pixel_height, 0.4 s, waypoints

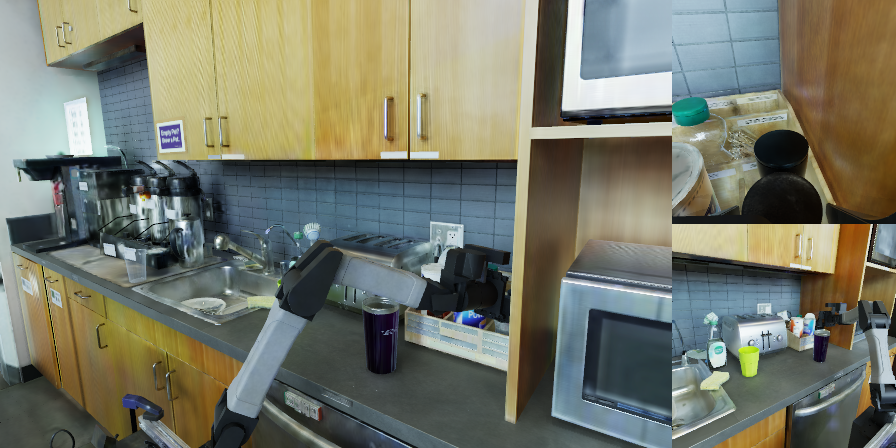R 371 368 880, 78 15 60, 61 2 -79, 74. Camera 503, -1 18 98, 100 3 0

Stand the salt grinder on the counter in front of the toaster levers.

R505309135500500500459
